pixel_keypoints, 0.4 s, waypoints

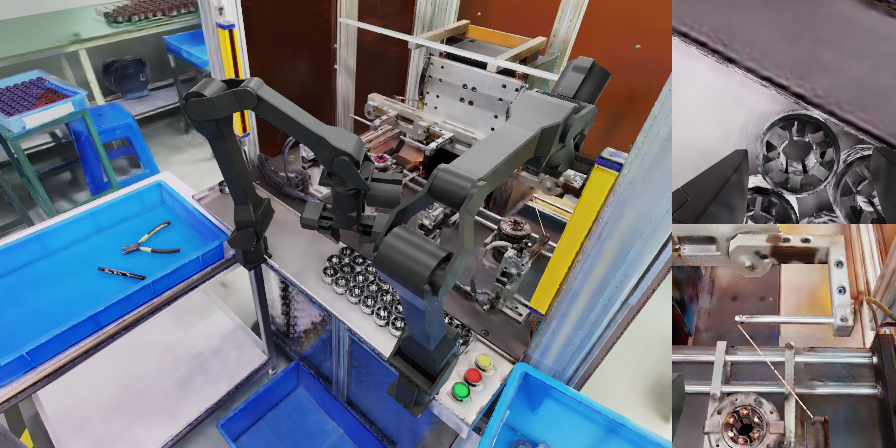R 377 -89 711, 52 15 84, 72 45 -52, 86. L 27 39 894, 5 59 81, 96 19 -20, 43. Camera 785, 0 -76 -65

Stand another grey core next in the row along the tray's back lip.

R713391499690404499751440499 L513474502528527508496523498
